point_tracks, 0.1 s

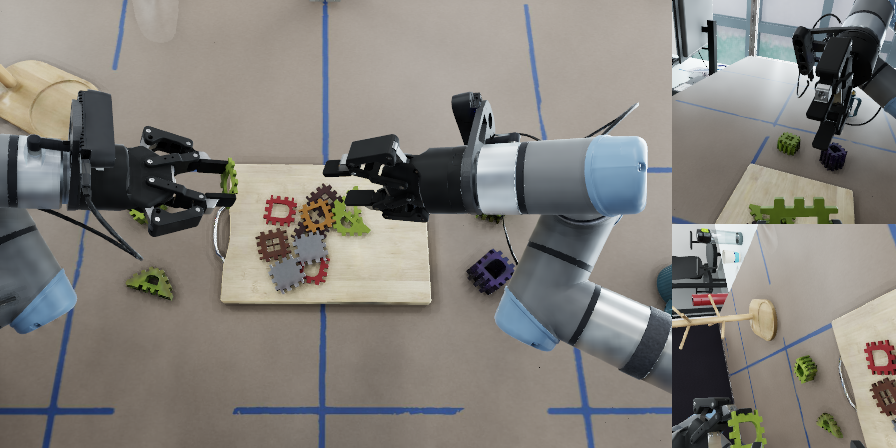R 7 -50 640, -87 -1 50, 42 52 74, 62. L -139 -51 637, 87 1 50, 24 87 -44, 47. Camera 815, 1 -35 -94
0: (434.2, 180.8, 0.581)
1: (327.2, 163.6, 0.610)
2: (354.3, 201.9, 0.671)
10: (119.3, 177.6, 0.578)
11: (227.5, 206.3, 0.623)
12: (219.8, 161.3, 0.652)

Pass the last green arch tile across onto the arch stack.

0: (402.1, 191.5, 0.616)
1: (315.8, 179.2, 0.690)
2: (366.7, 228.4, 0.734)
10: (71.4, 174.5, 0.606)
11: (164.1, 208.6, 0.691)
12: (153.7, 177.6, 0.714)
